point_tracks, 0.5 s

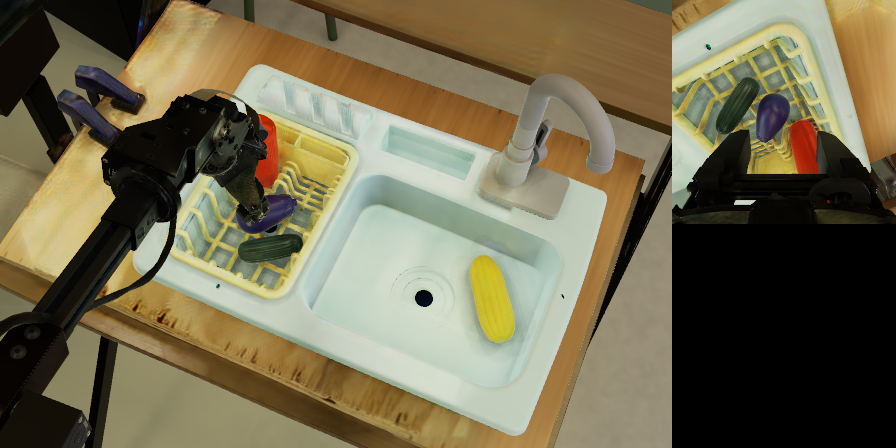R -93 -35 795, 6 23 97, -63 -74 22, 50. Camera 830, 0 -45 -89
0: (205.0, 142.7, 0.679)
1: (256.6, 214.0, 0.787)
2: (209.1, 157.0, 0.803)

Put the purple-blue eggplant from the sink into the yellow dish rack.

0: (203.8, 141.5, 0.675)
1: (256.3, 214.0, 0.784)
2: (208.4, 156.3, 0.800)
